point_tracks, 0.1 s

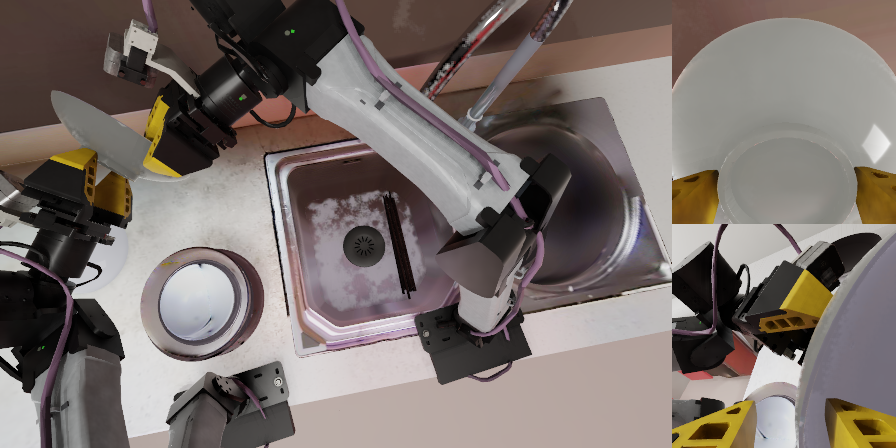R -204 -81 389, -81 56 17, -36 -71 61, 35. L -290 -68 430, 31 -93 21, 14 -17 -98, 68. Camera 699, 0 -23 -97
0: (236.2, 84.9, 0.369)
1: (156.1, 166.6, 0.372)
2: (154.0, 138.4, 0.406)
10: (57.2, 260.9, 0.405)
11: (82.5, 156.4, 0.387)
12: (119.5, 179.5, 0.473)

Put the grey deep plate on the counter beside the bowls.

0: (236.2, 84.8, 0.369)
1: (155.3, 157.0, 0.383)
2: (154.5, 146.7, 0.395)
10: (57.0, 260.9, 0.405)
11: (92.5, 162.7, 0.407)
12: (111.9, 174.8, 0.452)
